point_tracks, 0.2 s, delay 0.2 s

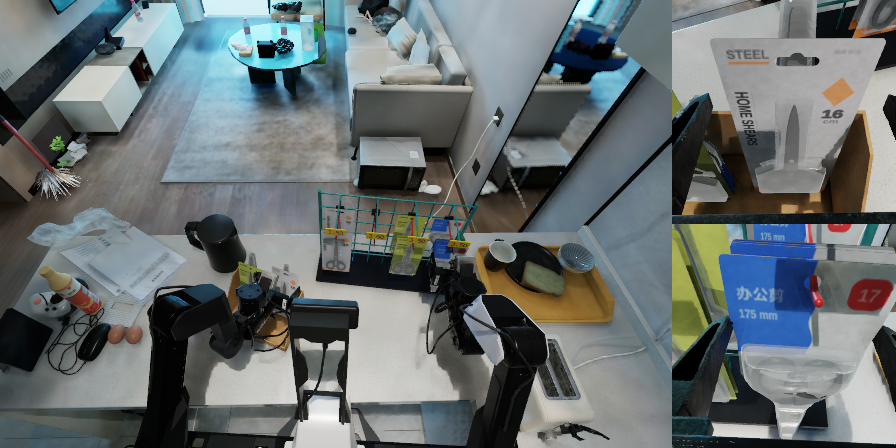R 314 98 918, 11 -66 75, 99 10 -6, 83. L -158 173 966, 32 -41 85, 93 29 -21, 100. Camera 1051, 1 -62 -79
0: (456.0, 294.3, 0.828)
1: (430.1, 257.2, 0.921)
2: (467.8, 261.0, 0.915)
10: (261.1, 308.9, 0.864)
11: (300.8, 289.9, 0.954)
12: (264.0, 276.3, 0.978)

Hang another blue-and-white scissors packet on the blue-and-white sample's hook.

0: (455.6, 290.0, 0.838)
1: (437.3, 254.5, 0.929)
2: (459.9, 256.8, 0.926)
10: (262.2, 306.6, 0.870)
11: (301.9, 288.3, 0.959)
12: (265.1, 274.4, 0.985)
